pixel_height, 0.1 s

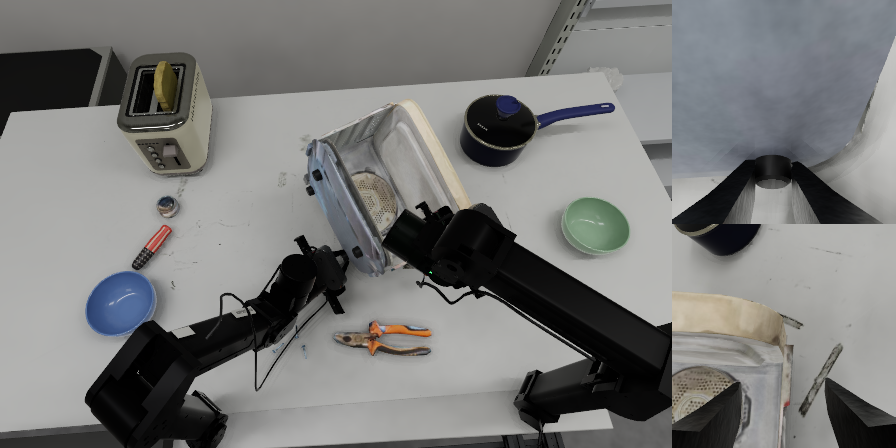R 188 656 314, 28 76 59, 52 40 -76, 51. L -3 805 346, 58 45 67, 45 51 -73, 21. Camera 857, -2 88 47, 100 2 0

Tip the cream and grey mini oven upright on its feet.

R450242197496504500499 L344258055499503499479
